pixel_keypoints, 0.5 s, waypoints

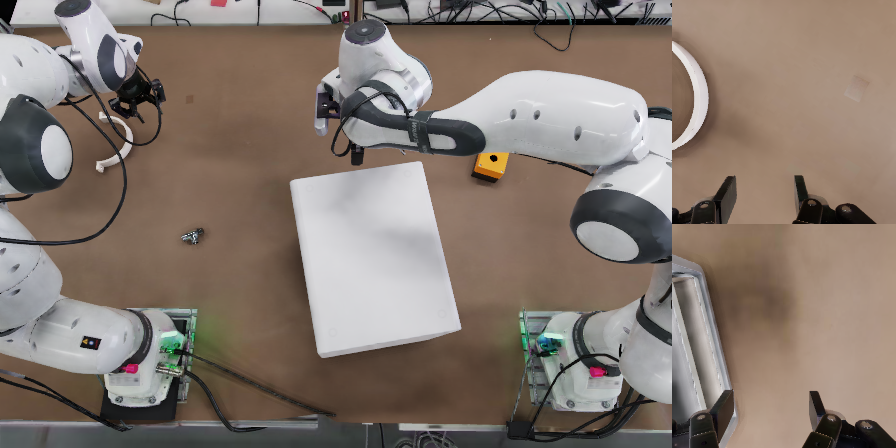R 52 -181 987, 2 41 91, 3 -91 41, 64. L -510 -302 1107, -1 34 94, 85 -50 19, 47. Camera 1056, -2 -32 -95

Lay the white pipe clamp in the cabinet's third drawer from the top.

R521343502519410503520372500 L287296505320330504300345507
